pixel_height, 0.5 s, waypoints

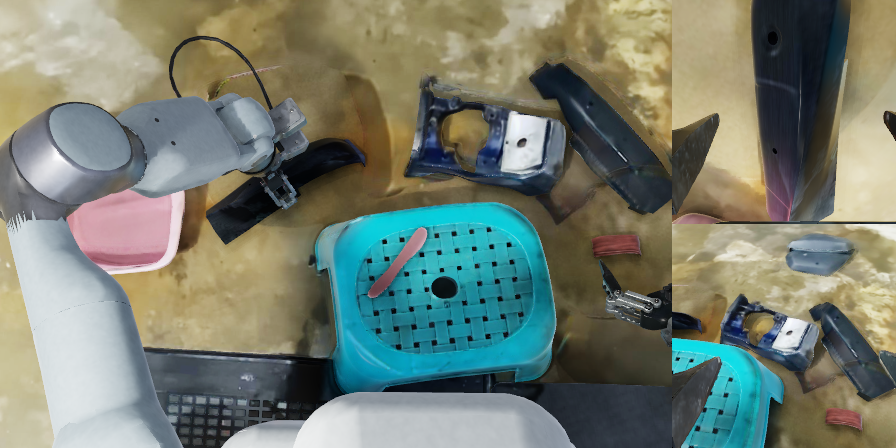R 387 1055 192, -20 58 79, 96 -3 26, 101. L -108 1367 373, 8 100 6, 57 0 -82, 101. Camera 1444, 0 98 21, 100 0 0

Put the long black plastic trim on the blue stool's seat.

L277183025500498500497
